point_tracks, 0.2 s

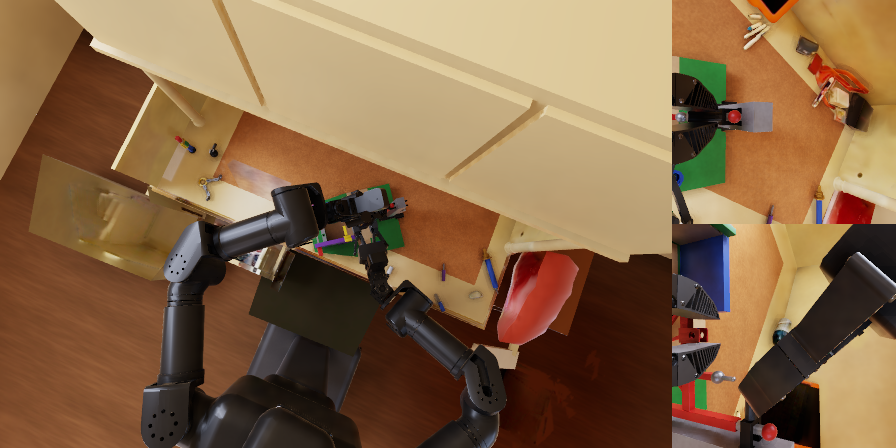R 80 -23 1011, -21 -91 36, 98 -21 4, 22. L 129 -45 951, 65 -8 76, 22 97 -9, 10. Camera 1126, 0 -12 -99
0: (371.9, 253.5, 0.967)
1: (355.3, 218.0, 1.010)
2: (368.8, 215.1, 1.011)
10: (355.7, 210.2, 0.860)
11: (382.0, 213.4, 0.949)
12: (379.7, 203.3, 0.952)

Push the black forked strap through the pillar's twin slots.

0: (373.3, 257.5, 0.963)
1: (356.6, 221.7, 1.005)
2: (370.6, 218.7, 1.007)
10: (355.7, 210.3, 0.860)
11: (381.6, 211.7, 0.950)
12: (380.1, 205.0, 0.951)
